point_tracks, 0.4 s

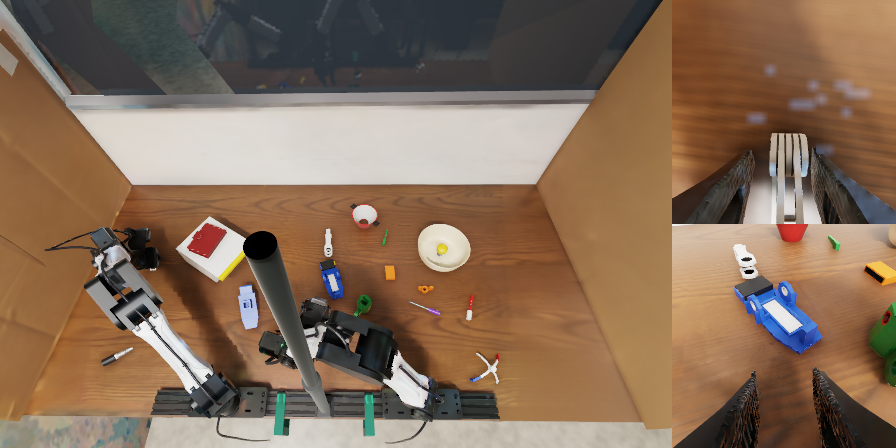R -42 255 997, 31 -45 84, 95 23 -23, 38. L -624 117 1132, -2 8 100, 99 -12 3, 37. Camera 1017, -1 -55 -83
0: (306.3, 338.7, 0.896)
1: (312.8, 306.4, 1.003)
2: (330.9, 312.0, 0.990)
10: (131.4, 259.5, 1.013)
11: (160.7, 257.4, 1.133)
12: (143.8, 259.5, 1.131)

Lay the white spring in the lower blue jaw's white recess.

0: (306.3, 338.7, 0.896)
1: (312.9, 306.4, 1.003)
2: (330.9, 312.0, 0.990)
10: (132.3, 257.2, 1.016)
11: (161.3, 254.9, 1.137)
12: (144.0, 256.8, 1.134)
